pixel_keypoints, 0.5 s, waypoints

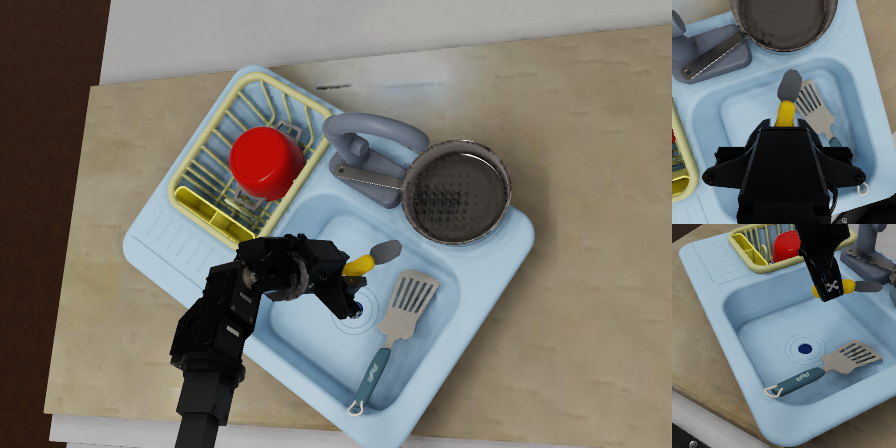R 8 51 717, 53 5 85, 57 72 -40, 27. Camera 799, -31 -25 -92

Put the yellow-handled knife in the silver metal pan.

R526511460571498464587514479
